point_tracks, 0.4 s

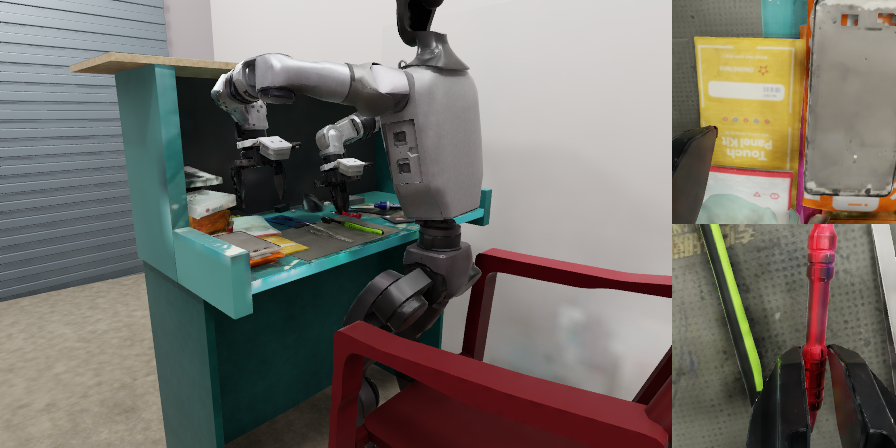R 16 -34 997, 19 98 -2, -82 14 -56, 11. L -143 -51 822, 12 99 12, -74 17 -65, 81. Camera 276, 0 -97 -25
0: (333.5, 160.7, 1.000)
1: (347.9, 209.1, 1.006)
2: (337.6, 210.7, 0.989)
10: (254.5, 136.3, 0.808)
11: (240.5, 201.4, 0.789)
12: (284.3, 194.8, 0.856)

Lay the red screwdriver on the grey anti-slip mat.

0: (328.9, 174.8, 0.995)
1: (343.1, 223.1, 1.007)
2: (337.5, 224.6, 0.993)
10: (254.5, 136.4, 0.808)
11: (240.4, 201.4, 0.789)
12: (284.3, 194.8, 0.856)
